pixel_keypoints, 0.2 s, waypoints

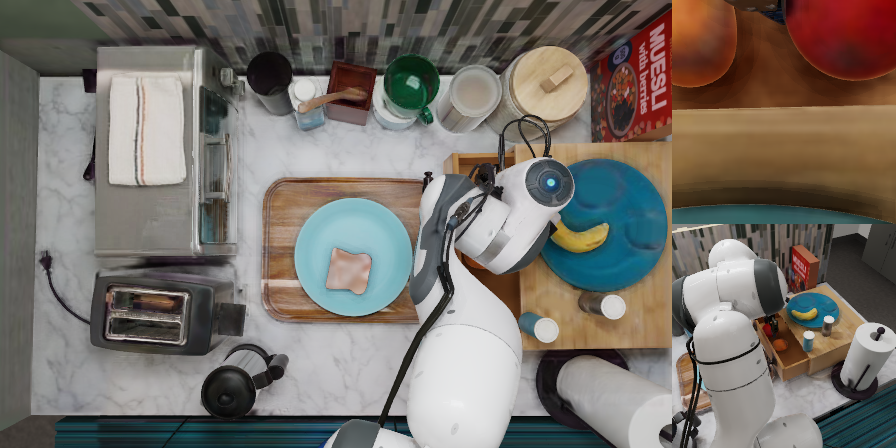R 298 -37 1038, 2 6 100, -2 -100 6, 78. Camera 1088, -1 -5 -100

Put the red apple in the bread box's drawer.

R656465500640513500638437501
